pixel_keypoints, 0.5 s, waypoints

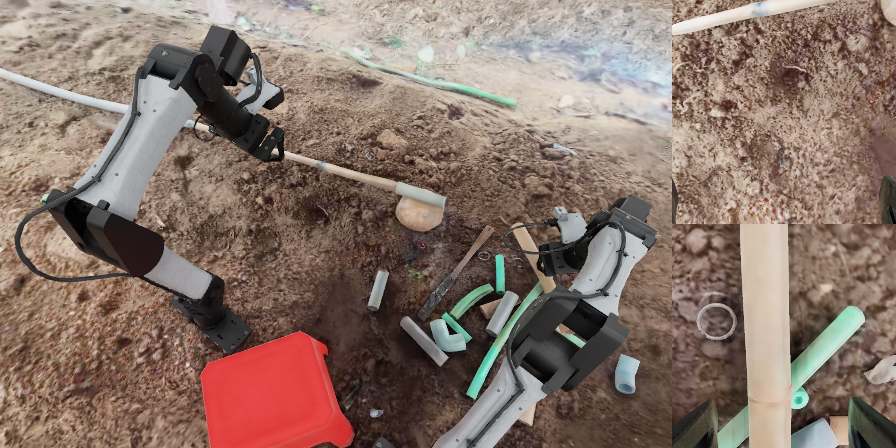R 493 90 838, 6 28 96, 100 -8 -3, 65. L -150 -157 739, 28 23 93, 81 47 -36, 98. Camera 1186, 0 -57 -82

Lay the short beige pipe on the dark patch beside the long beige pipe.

R736558553690580540723576544 L392336500
